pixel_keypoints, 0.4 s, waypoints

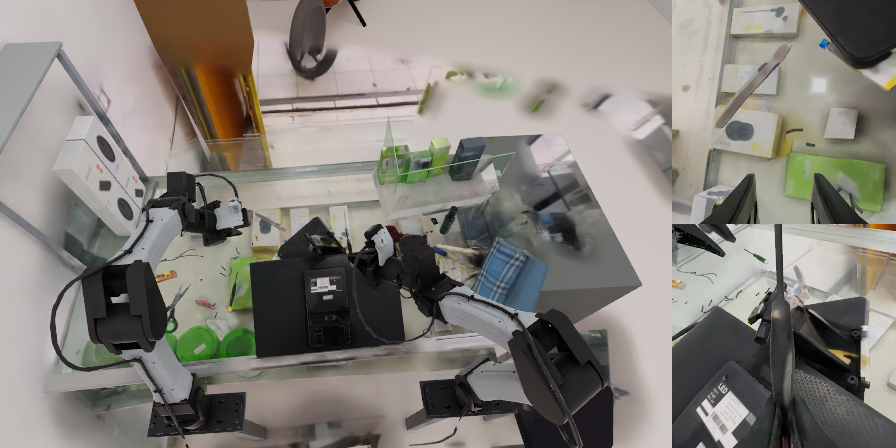R 44 82 891, -78 -20 59, 60 -51 62, 7. L -263 9 976, 48 13 87, 21 94 -25, 28. Camera 937, 0 -53 -85

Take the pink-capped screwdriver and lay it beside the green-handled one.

R552562520502544488506535482 L369512462417522447411492449
